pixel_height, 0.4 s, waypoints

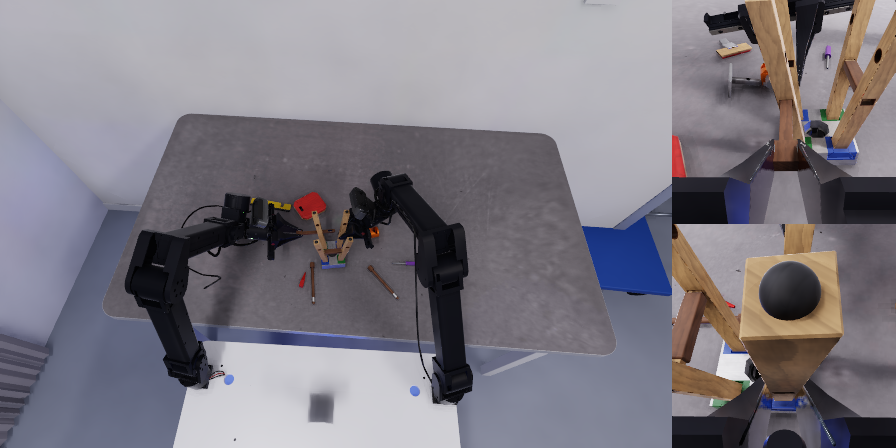R 20 902 489, -75 63 -21, -14 16 98, 13. L -103 882 483, 94 34 8, 9 -1 -100, 15. Camera 973, 0 86 50, 100 0 0

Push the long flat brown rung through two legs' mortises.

R342235071501500500487 L301234091500500499485
